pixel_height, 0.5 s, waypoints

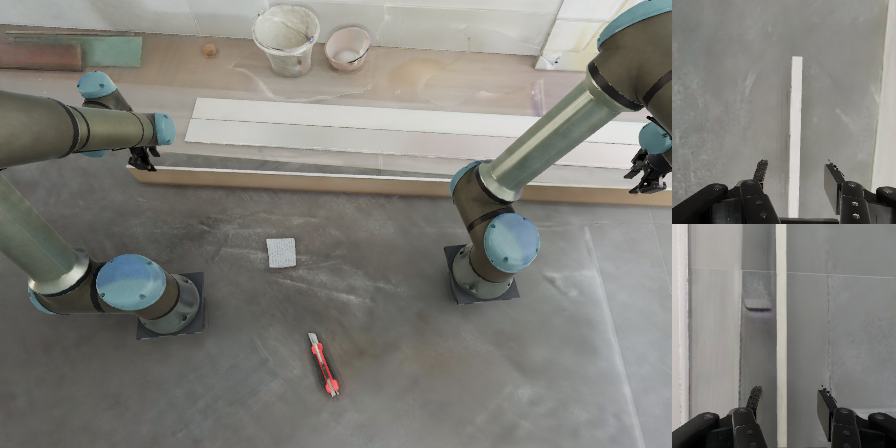R 847 987 585, 1 100 0, -7 0 -100, 48. L -582 987 681, 0 100 0, 6 0 100, 49. Camera 1122, -2 91 42, 100 2 0

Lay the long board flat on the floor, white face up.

R626186109500499501491 L157166108500500500490
